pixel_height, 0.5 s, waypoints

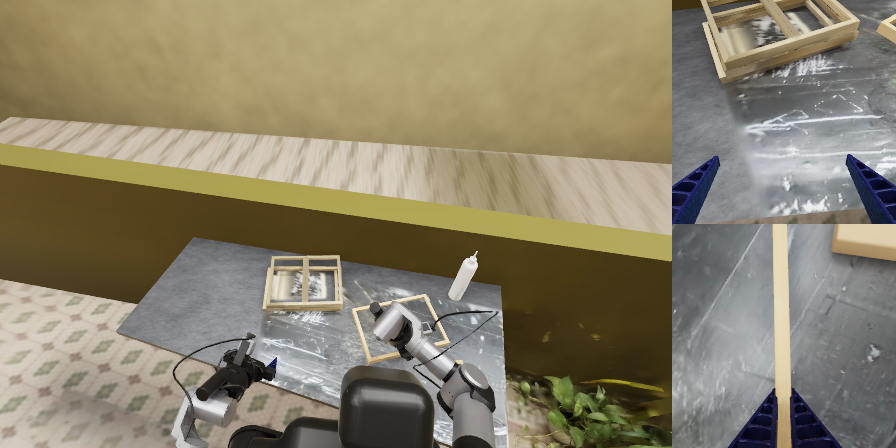R 302 1187 537, 44 89 12, 24 1 -97, 11. L -212 1091 479, 29 56 77, 93 1 -36, 103. Camera 1245, 2 71 70, 100 -3 0

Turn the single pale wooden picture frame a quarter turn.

R402353050499525499489
